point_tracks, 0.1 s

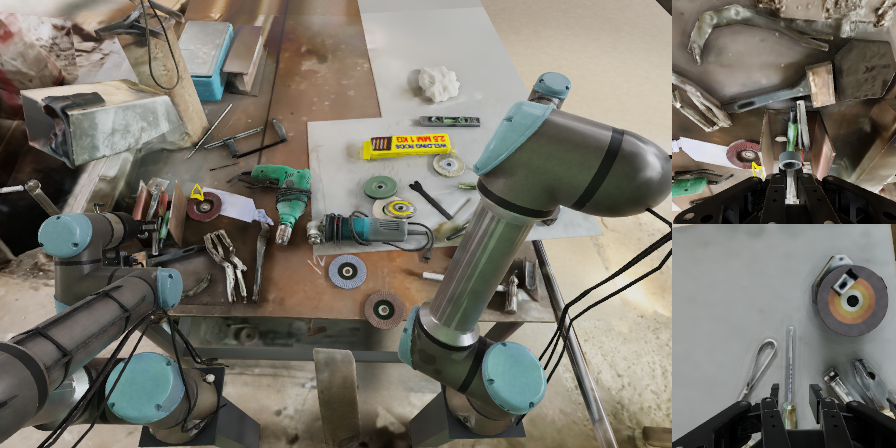R 496 -145 1159, 1 55 83, -8 83 -55, 35. L -478 5 995, -2 -5 100, -100 5 -2, 11. Camera 969, -1 -55 -83
0: (521.8, 144.5, 1.059)
1: (504.7, 167.0, 1.175)
2: (507.5, 181.5, 1.144)
10: (120.0, 228.8, 0.875)
11: (138.6, 226.1, 0.995)
12: (151.2, 225.6, 0.996)

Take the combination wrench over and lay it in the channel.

0: (522.8, 144.8, 1.060)
1: (505.6, 167.2, 1.176)
2: (508.3, 181.8, 1.145)
10: (120.0, 228.9, 0.875)
11: (140.9, 226.1, 0.995)
12: (148.9, 225.7, 0.995)
